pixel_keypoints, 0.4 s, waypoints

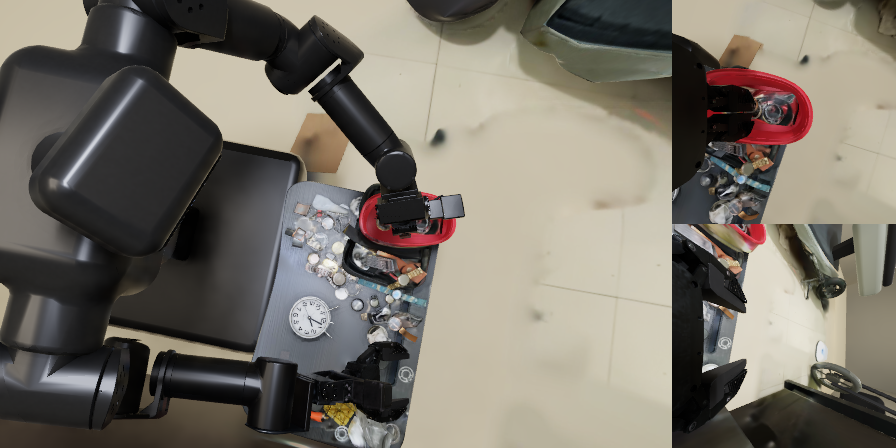R 163 332 1062, 82 10 57, -3 99 -13, 82. L 165 -2 1208, 15 11 98, 12 98 -13, 3. Camera 1277, -1 -14 -99

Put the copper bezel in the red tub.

L559484472561506474560482476
